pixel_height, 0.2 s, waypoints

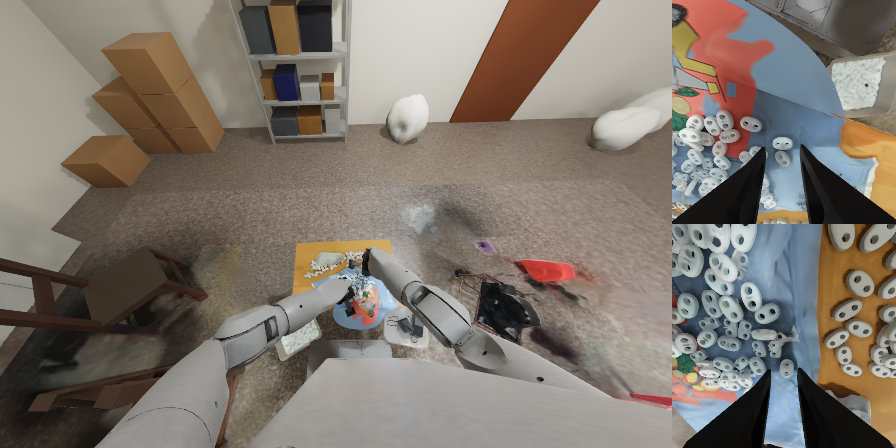R 157 1048 340, -1 100 -7, 14 7 99, 27. L 22 1043 207, 3 100 -2, -93 2 -37, 35. Base. Camera 1072, -1 84 54, 100 2 0

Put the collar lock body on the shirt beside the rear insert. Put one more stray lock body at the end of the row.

R366273022500499500501 L343297027500501500502 B500500500
